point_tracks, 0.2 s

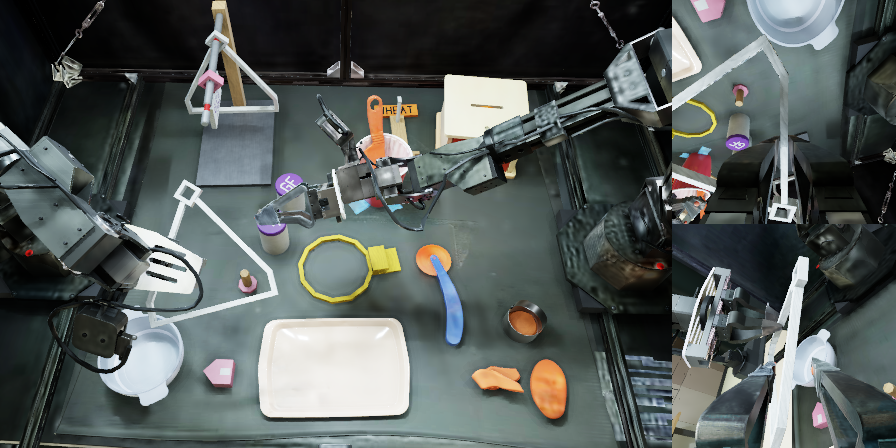R -95 -13 708, -98 21 3, 0 -12 99, 26. L -227 45 696, -3 14 99, -96 -29 1, 6. Camera 812, 0 -52 -85
0: (352.7, 195.6, 0.705)
1: (262.3, 216.3, 0.685)
2: (267.1, 212.8, 0.731)
10: (131.2, 250.0, 0.577)
11: (153.6, 255.4, 0.696)
12: (172.6, 261.0, 0.696)

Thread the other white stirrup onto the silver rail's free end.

0: (347.5, 191.3, 0.706)
1: (257.2, 212.0, 0.681)
2: (261.9, 212.4, 0.728)
10: (128.3, 250.5, 0.570)
11: (155.7, 257.2, 0.689)
12: (170.3, 261.6, 0.688)
